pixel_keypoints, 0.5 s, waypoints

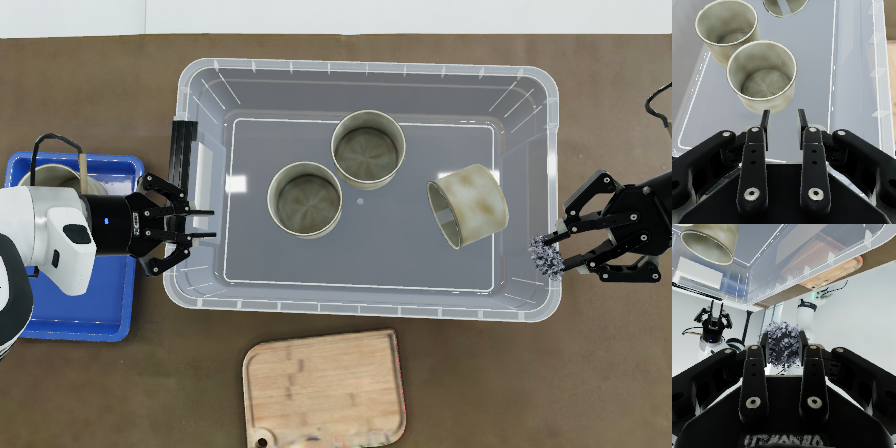R 255 35 551, -80 41 43, 49 87 8, 33. L -186 1 666, 71 -1 70, 10 99 -9, 28. Camera 861, -2 -11 -99

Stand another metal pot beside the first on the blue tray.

R828480501711534503719556498 L368524544446532532441489532
